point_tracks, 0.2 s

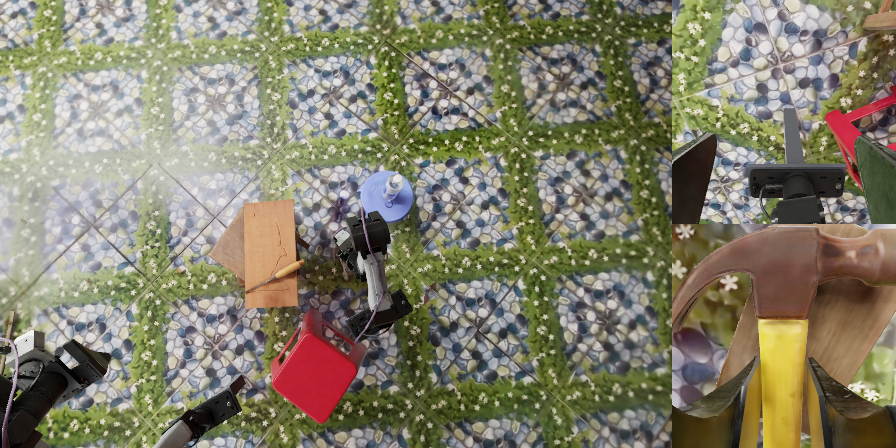R 60 133 1290, -35 -15 93, 73 -67 16, 27. L -569 325 752, -21 -25 95, 87 -49 7, 87. Camera 1483, 0 -17 -99
0: (364.4, 266.4, 1.179)
1: (347.0, 262.1, 1.286)
2: (355.6, 253.9, 1.294)
10: (55.0, 407.3, 0.639)
11: (107.8, 354.5, 0.756)
12: (64.5, 378.6, 0.749)

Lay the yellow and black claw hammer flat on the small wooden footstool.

0: (363.5, 262.6, 1.187)
1: (348.6, 253.8, 1.294)
2: (352.3, 250.4, 1.297)
10: (55.0, 407.3, 0.639)
11: (107.8, 354.5, 0.756)
12: (64.6, 378.6, 0.749)
